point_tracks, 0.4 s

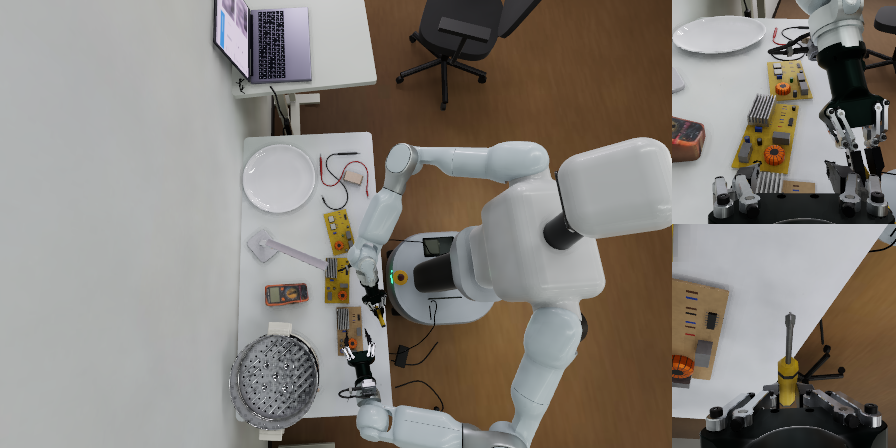R 170 358 1334, 27 84 46, 94 -34 8, 17. L 72 387 1235, -11 -65 75, 99 -14 3, 61. Camera 1452, 0 -23 -97
0: (373.2, 293.5, 1.279)
1: (375.6, 318.6, 1.333)
2: (384.5, 315.1, 1.336)
10: (362.0, 364.6, 1.145)
11: (367.5, 330.7, 1.236)
12: (345.1, 334.0, 1.234)

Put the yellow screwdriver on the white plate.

0: (363.5, 268.0, 1.300)
1: (360.8, 293.8, 1.354)
2: (366.5, 293.5, 1.354)
10: (361.9, 364.6, 1.145)
11: (367.6, 330.7, 1.236)
12: (344.8, 334.1, 1.233)
